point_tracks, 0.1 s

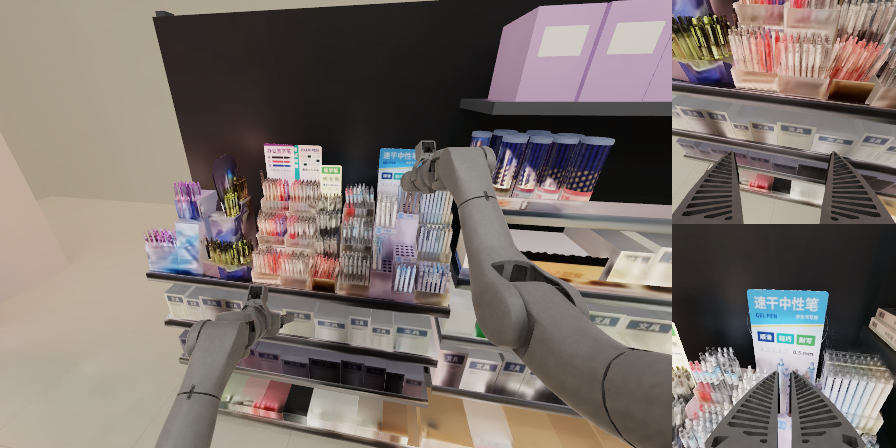R 239 -134 906, 0 -5 100, 100 -1 0, 14. L -200 293 853, 1 24 97, 100 -1 -1, 119. Base. Camera 678, -1 -90 -44
0: (418.7, 180.1, 0.786)
1: (402.5, 184.1, 0.906)
2: (412.6, 184.0, 0.906)
10: (262.2, 321.1, 0.736)
11: (294.6, 316.9, 0.853)
12: (250.5, 317.0, 0.853)
base: (0.000, 0.000, 0.000)

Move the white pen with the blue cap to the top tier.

0: (421.1, 182.2, 0.766)
1: (398.1, 186.0, 0.885)
2: (420.7, 185.8, 0.886)
10: (262.2, 321.1, 0.737)
11: (294.6, 316.9, 0.853)
12: (250.5, 317.0, 0.853)
